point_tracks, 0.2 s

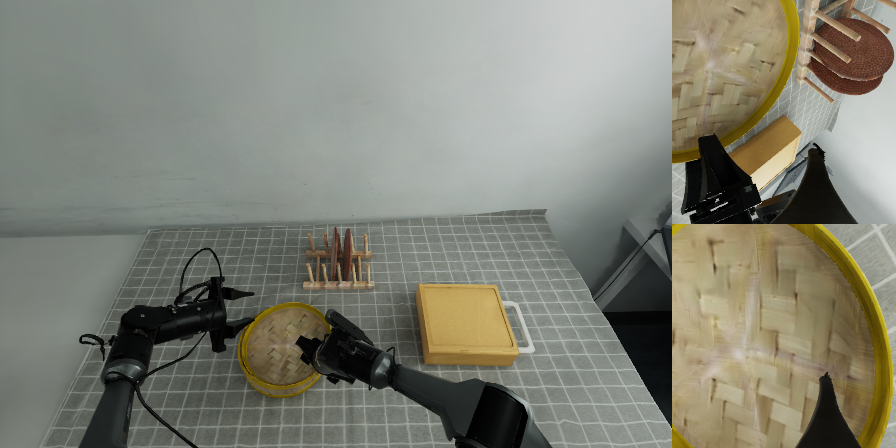R -33 316 811, -18 43 88, 82 56 -11, 42. L -188 176 753, 61 1 79, -4 -100 4, 46. Camera 890, -3 -70 -71
0: (329.9, 356.8, 0.705)
1: (310.3, 354.2, 0.815)
2: (332.6, 370.4, 0.808)
10: (194.6, 318.6, 0.658)
11: (246.7, 291.3, 0.754)
12: (247.6, 322.9, 0.752)

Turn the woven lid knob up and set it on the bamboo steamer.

0: (331.2, 356.5, 0.707)
1: (312.2, 353.7, 0.817)
2: (334.4, 369.6, 0.810)
10: (194.6, 318.7, 0.658)
11: (246.7, 291.4, 0.754)
12: (247.6, 322.8, 0.752)
